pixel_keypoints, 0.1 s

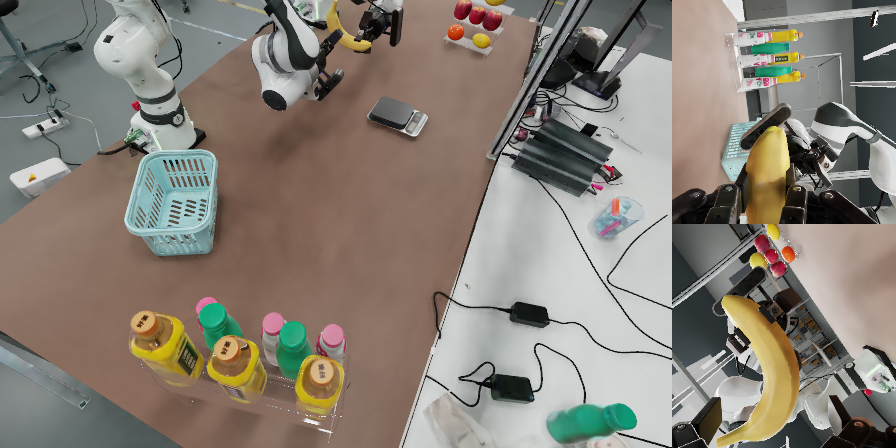R -12 -570 1128, 42 -72 55, -56 27 78, 88. L 72 -579 1163, -42 73 -54, -2 -60 -80, 30. Camera 881, 7 -58 -81

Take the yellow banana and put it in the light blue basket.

R482254514507210513490241507 L536209500523228510522237489
